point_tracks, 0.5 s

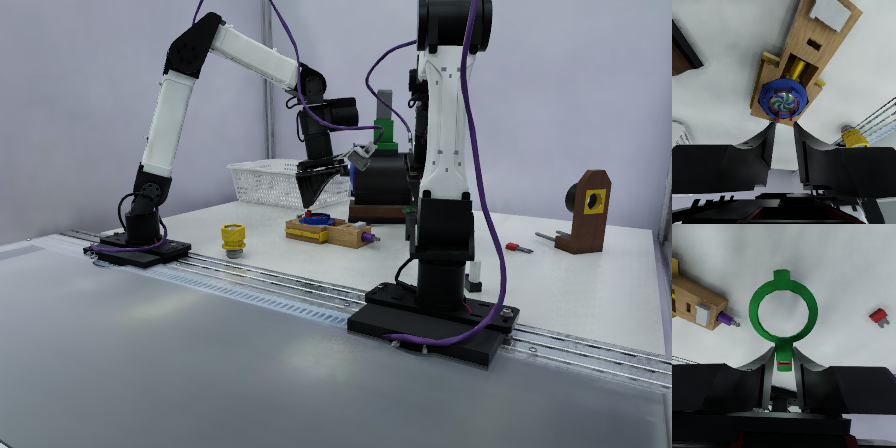R 180 -32 965, 1 88 48, 100 1 -4, 28. L -55 -52 1071, 16 97 18, -20 21 -96, 29. Camera 284, 0 -97 -23
0: (430.6, 151.2, 0.908)
1: (413.6, 207.8, 0.966)
2: (437.6, 208.0, 0.964)
10: (302.1, 147.2, 1.049)
11: (308.7, 202.8, 1.047)
12: (314.1, 199.1, 1.094)

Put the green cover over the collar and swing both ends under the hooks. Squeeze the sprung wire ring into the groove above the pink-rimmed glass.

0: (430.7, 151.2, 0.907)
1: (420.6, 207.9, 0.965)
2: (430.6, 208.0, 0.964)
10: (299.9, 140.0, 1.045)
11: (307.7, 195.6, 1.045)
12: (312.9, 192.0, 1.092)
